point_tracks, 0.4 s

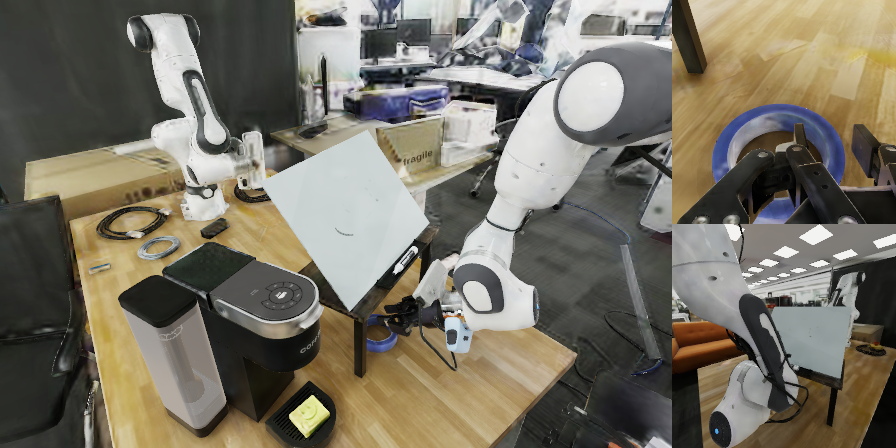R 124 226 907, -75 20 63, 51 -43 74, 40. Camera 698, -3 -87 -50
0: (429.5, 312.2, 0.832)
1: (380.7, 322.1, 0.885)
2: (390.5, 307.4, 0.930)

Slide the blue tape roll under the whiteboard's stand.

0: (454.6, 324.4, 0.776)
1: (400.3, 332.2, 0.830)
2: (410.0, 315.4, 0.874)
